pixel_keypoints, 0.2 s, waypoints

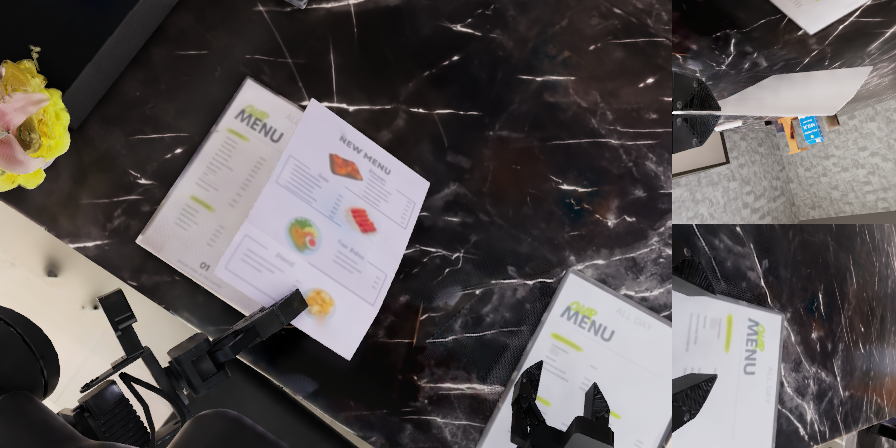R 306 208 1101, 31 -58 76, 92 38 -9, 70. L -52 97 1008, 82 -50 29, 31 -4 -95, 2. Camera 1172, 0 -21 -98

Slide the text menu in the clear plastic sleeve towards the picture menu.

R734845499714719499779768498 L390702504475624503472624499
